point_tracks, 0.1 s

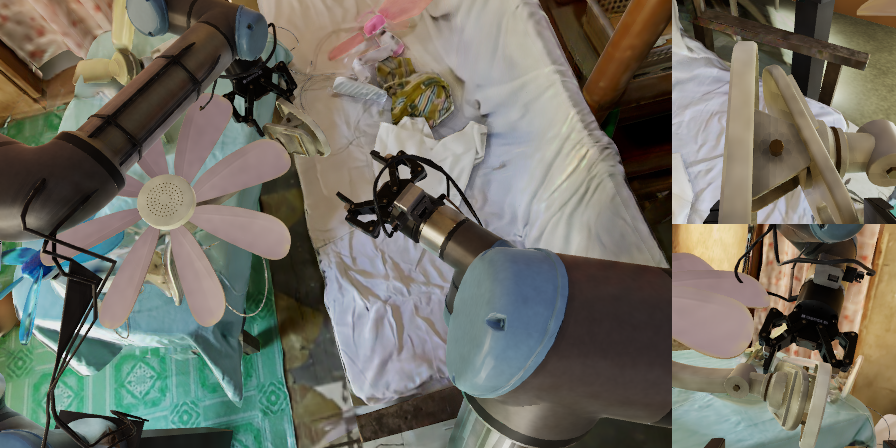R 34 -86 825, -68 -51 53, 63 -77 6, 88. L -115 -198 944, 48 81 35, -79 57 -23, 77. Camera 1030, -6 -38 -92
0: (407.4, 208.5, 0.762)
1: (336.1, 198.4, 0.822)
2: (374.7, 151.0, 0.828)
10: (245.9, 69.3, 0.902)
11: (258.4, 137.4, 0.933)
12: (298.2, 112.3, 0.955)

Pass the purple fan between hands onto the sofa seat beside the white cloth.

0: (372.9, 214.8, 0.807)
1: (306.5, 189.8, 0.849)
2: (352.6, 156.4, 0.873)
10: (246.0, 69.2, 0.901)
11: (267.0, 132.1, 0.936)
12: (290.3, 117.3, 0.949)
